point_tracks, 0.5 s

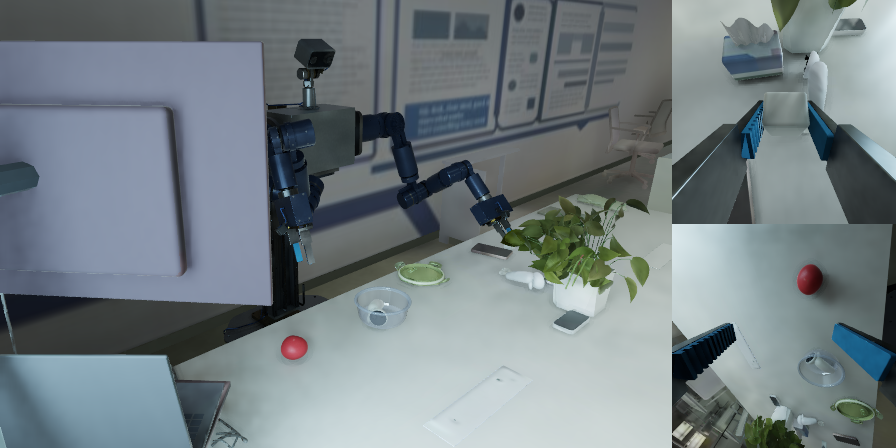R -80 85 1257, 24 97 6, -35 3 94, 92. L 624 51 1785, 46 85 -25, -77 24 -60, 34. Base. Camera 783, 0 -94 -34
0: (292.8, 211.4, 1.249)
1: (311.2, 258.4, 1.205)
2: (298.2, 256.8, 1.309)
10: (492.1, 210.1, 1.815)
11: (505.9, 240.3, 1.769)
12: (514.3, 236.5, 1.801)
base: (0.000, 0.000, 0.000)

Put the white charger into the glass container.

0: (292.8, 211.4, 1.249)
1: (311.2, 258.4, 1.204)
2: (298.2, 256.9, 1.309)
10: (487.9, 219.6, 1.778)
11: (499.8, 251.0, 1.733)
12: (507.0, 248.9, 1.752)
